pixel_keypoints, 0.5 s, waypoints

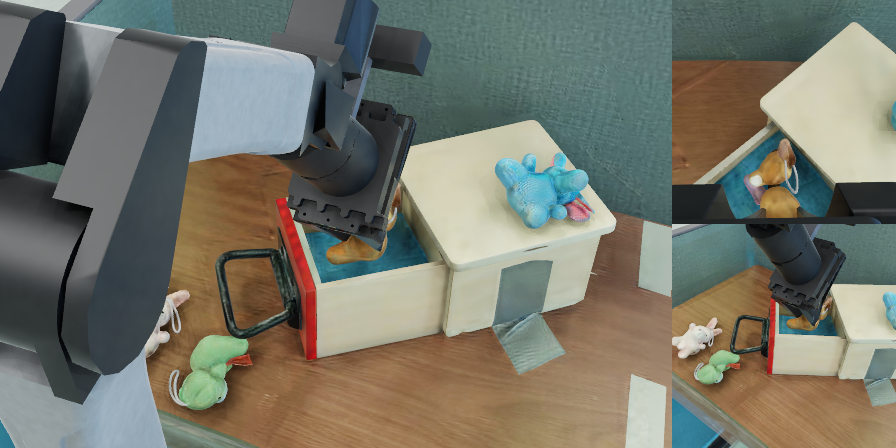R 23 12 804, 33 21 92, 90 22 -38, 23. Camera 652, 0 -72 -69

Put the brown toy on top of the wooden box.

R471456486501495488544512490
